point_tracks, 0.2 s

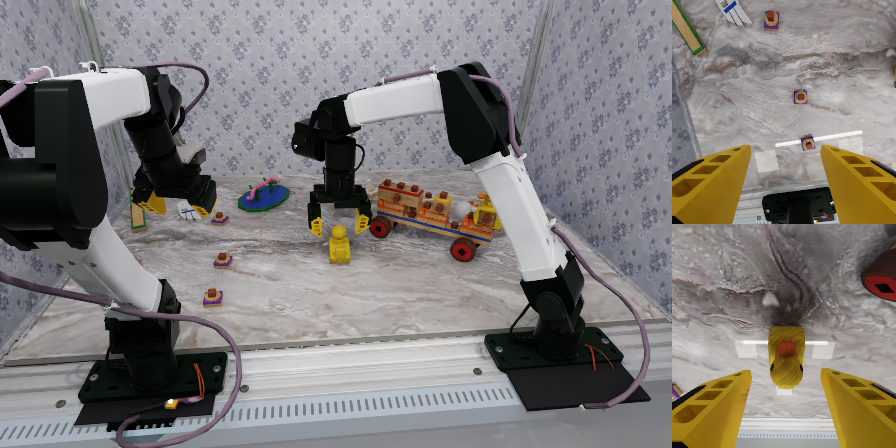R 6 10 850, -1 87 50, 100 -3 7, 69. L -275 -26 740, 0 65 76, 100 7 -7, 70. Camera 510, 0 -87 -50
0: (340.1, 174.8, 0.790)
1: (317.3, 229.6, 0.847)
2: (360.8, 228.3, 0.853)
10: (160.2, 157.6, 0.649)
11: (206.6, 211.0, 0.737)
12: (158.0, 207.5, 0.743)

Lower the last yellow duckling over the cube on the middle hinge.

0: (339.8, 177.5, 0.793)
1: (317.8, 232.4, 0.849)
2: (361.4, 230.6, 0.855)
10: (159.7, 157.3, 0.644)
11: (209.5, 209.0, 0.733)
12: (161.7, 206.0, 0.743)
